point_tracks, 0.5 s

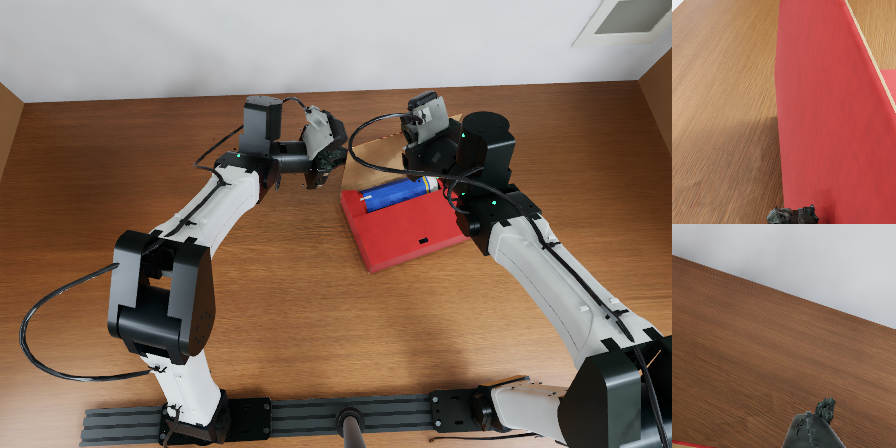R 121 -166 657, -46 -62 63, 87 -46 17, 0. L 28 -128 718, 91 -9 40, 24 90 -36, 0. Camera 797, -1 -37 -93
0: (450.7, 164.8, 0.581)
1: (400.9, 130.8, 0.655)
2: (410.6, 126.0, 0.659)
10: (289.7, 157.8, 0.671)
11: (352.0, 161.1, 0.715)
12: (349.3, 152.3, 0.722)

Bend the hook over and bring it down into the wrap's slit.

0: (460.7, 166.4, 0.552)
1: (407.5, 129.0, 0.624)
2: (417.7, 123.9, 0.628)
